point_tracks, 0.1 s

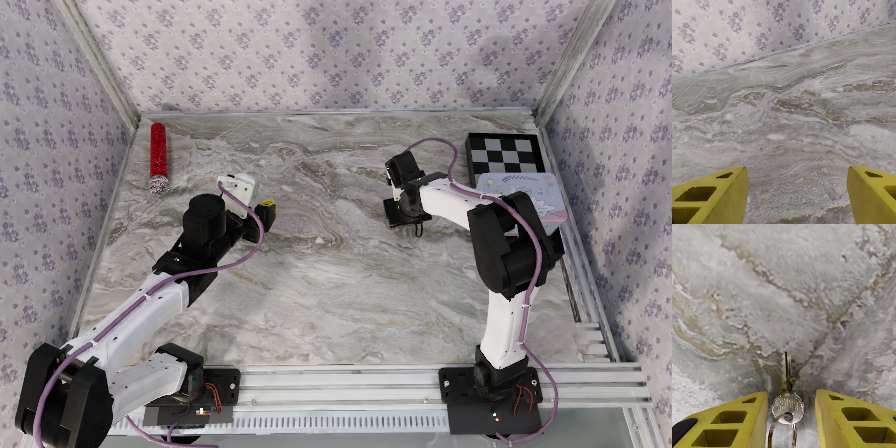R 158 -15 1093, -5 19 98, 98 -18 9, 22. L -161 -50 912, 37 -55 75, 92 34 -20, 48. Camera 952, -1 -51 -86
0: (411.0, 206.5, 0.976)
1: (392.0, 219.2, 1.091)
2: (408.6, 216.2, 1.095)
10: (224.8, 232.8, 0.822)
11: (272.0, 205.1, 0.905)
12: (242.7, 194.3, 0.919)

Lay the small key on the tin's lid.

0: (411.3, 208.9, 0.980)
1: (393.6, 221.0, 1.096)
2: (406.6, 218.5, 1.099)
10: (224.8, 232.6, 0.822)
11: (272.3, 205.1, 0.905)
12: (242.5, 194.1, 0.919)
